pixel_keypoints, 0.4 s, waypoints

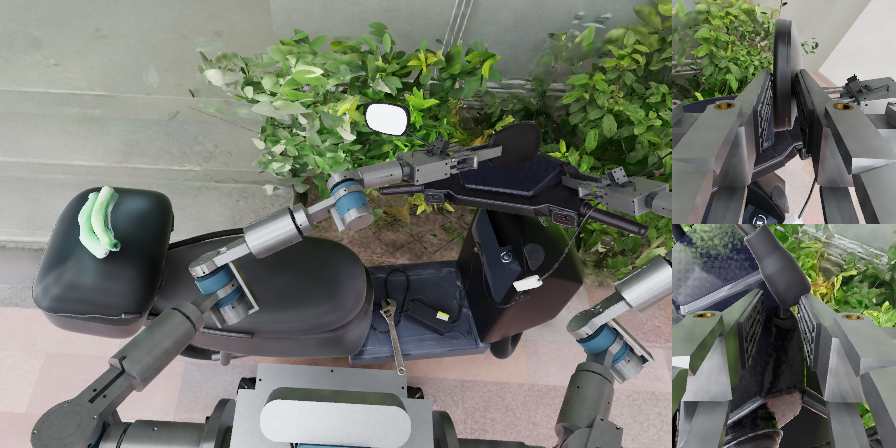R 584 -111 1066, -23 -30 93, 92 -37 11, 24. L 341 -163 951, 93 -24 30, 37 44 -81, 16. Camera 1984, 2 -46 -89

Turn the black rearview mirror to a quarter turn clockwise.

R780452476732439480752427477 L608405500658393504650387496
